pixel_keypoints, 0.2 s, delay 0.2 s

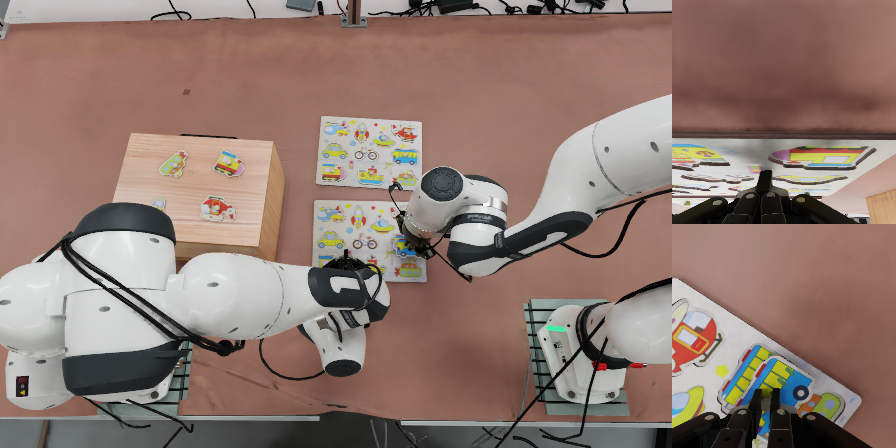R 192 53 1033, 2 35 94, 53 79 -31, 12. L 26 80 1049, 3 -55 84, -100 0 4, 0. Camera 1041, -2 -31 -95

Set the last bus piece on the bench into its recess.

R578502507568521505573529509 L510595524508551523513552524
